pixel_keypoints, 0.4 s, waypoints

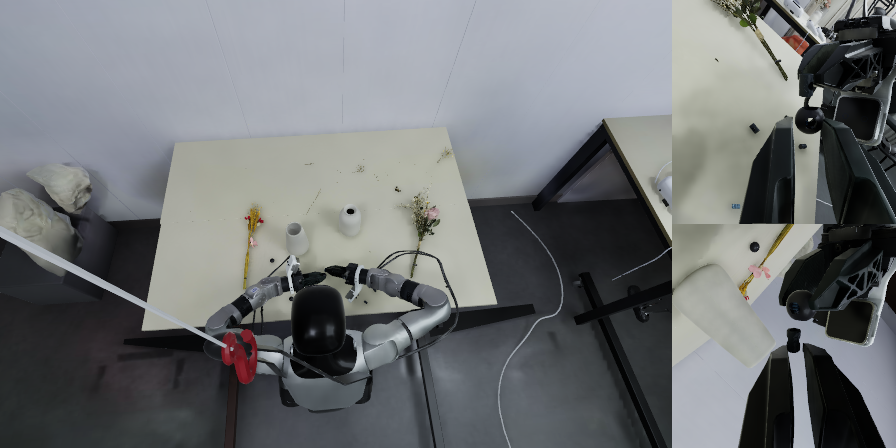R -21 144 1090, -92 -13 36, -38 26 -89, 6. L -44 168 1098, 96 -18 19, 25 37 -90, 14. Camera 1160, 0 -46 -89

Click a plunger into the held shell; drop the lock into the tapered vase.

R529578500494567496492569503 L450590500487580506485576494
